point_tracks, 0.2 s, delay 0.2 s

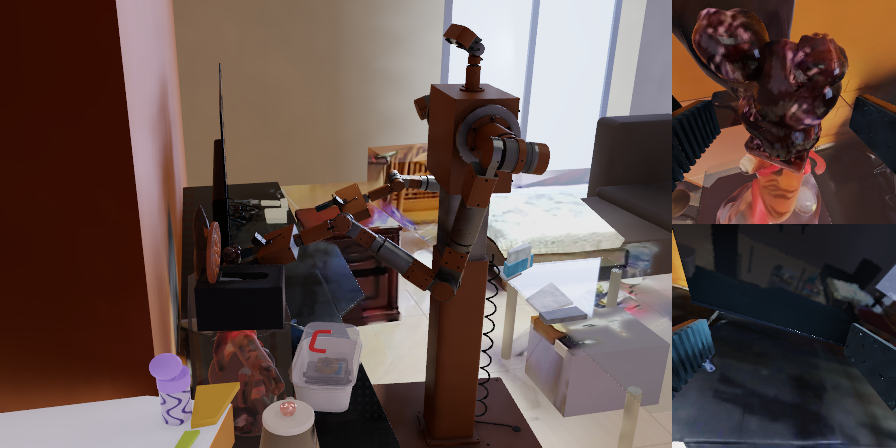R -49 -26 2304, -93 38 3, -22 -60 77, 88. L -251 98 1695, -93 34 14, 1 -34 94, 88. Camera 1106, 0 -94 -34
0: (353.7, 203.6, 2.301)
1: (325.3, 225.7, 2.263)
2: (319.0, 207.6, 2.346)
10: (281.4, 246.3, 1.679)
11: (242.1, 254.0, 1.746)
12: (235.7, 270.5, 1.645)

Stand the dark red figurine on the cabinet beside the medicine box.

10: (273.6, 249.2, 1.679)
11: (234.4, 257.6, 1.742)
12: (228.0, 272.7, 1.649)
